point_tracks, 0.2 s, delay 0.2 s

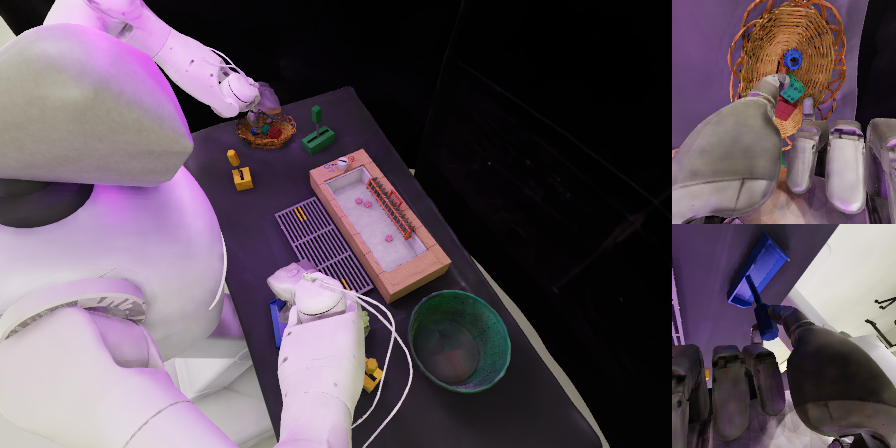R -112 172 803, -17 55 82, 22 83 -51, 18, tips -46 -82 197, -43 -108 195, -26 -77 97, -6 -79 92, 12 -86 83. L -223 -305 1184, -29 29 91, 62 -67 41, 30, tips -48 76 195, -45 117 195, -27 81 94, -5 83 90, 13 89 80. Camera 891, 0 -53 -85
0: (286.0, 281.5, 0.705)
1: (281.1, 297.7, 0.813)
2: (283.9, 314.9, 0.793)
3: (-0.046, -0.082, 0.197)
4: (-0.043, -0.108, 0.195)
5: (-0.026, -0.077, 0.097)
6: (-0.006, -0.079, 0.092)
7: (0.012, -0.086, 0.083)
10: (268.6, 102.4, 1.075)
11: (269.1, 120.4, 1.194)
12: (257.8, 129.6, 1.174)
13: (-0.048, 0.076, 0.195)
14: (-0.045, 0.117, 0.195)
15: (-0.027, 0.081, 0.094)
16: (-0.005, 0.083, 0.090)
17: (0.013, 0.089, 0.080)

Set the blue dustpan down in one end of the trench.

0: (284.8, 277.9, 0.690)
1: (280.6, 299.0, 0.793)
2: (282.1, 308.3, 0.783)
10: (268.5, 102.3, 1.075)
11: (269.3, 120.1, 1.195)
12: (257.5, 129.8, 1.173)
13: (-0.047, 0.077, 0.195)
14: (-0.045, 0.116, 0.195)
